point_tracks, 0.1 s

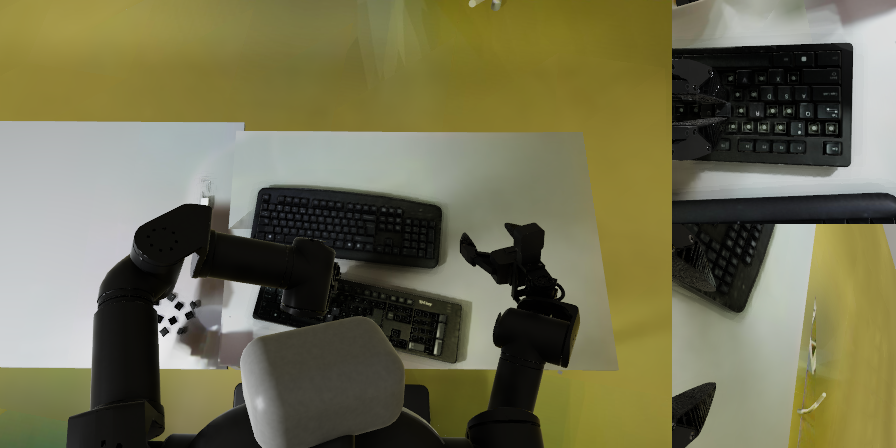R 329 8 1247, -20 -54 82, 97 -22 10, 92. L -37 172 1283, 0 34 94, 22 -92 33, 15. Camera 1301, -1 -33 -94
0: (507.8, 259.0, 1.148)
1: (459.5, 233.0, 1.241)
2: (507.1, 222.0, 1.252)
10: (318.1, 286.8, 1.170)
11: (321.6, 291.5, 1.288)
12: (318.1, 306.1, 1.277)

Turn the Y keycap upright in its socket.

10: (318.2, 285.9, 1.163)
11: (321.3, 292.6, 1.281)
12: (318.8, 303.5, 1.272)
